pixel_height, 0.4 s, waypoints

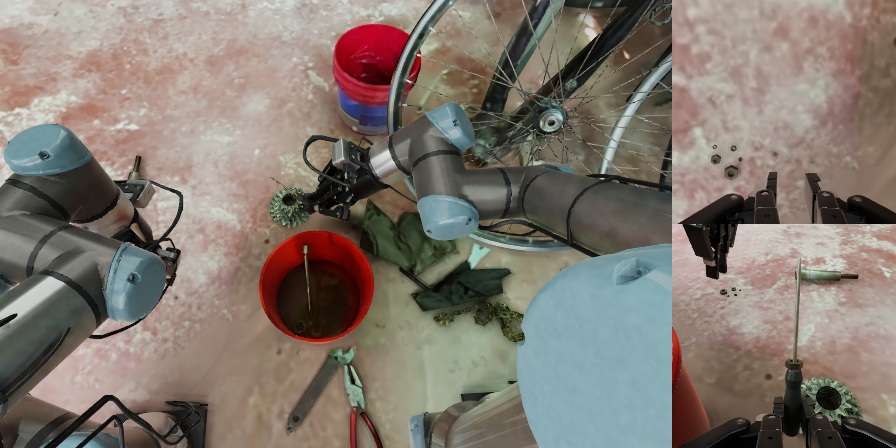R -34 655 350, -70 71 -4, -5 1 100, 18. L -303 668 202, 9 98 -20, 98 -12 -15, 27. Camera 765, 2 91 42, 100 -2 0

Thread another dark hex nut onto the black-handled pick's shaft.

R312203110500500500483 L136299036495502515501
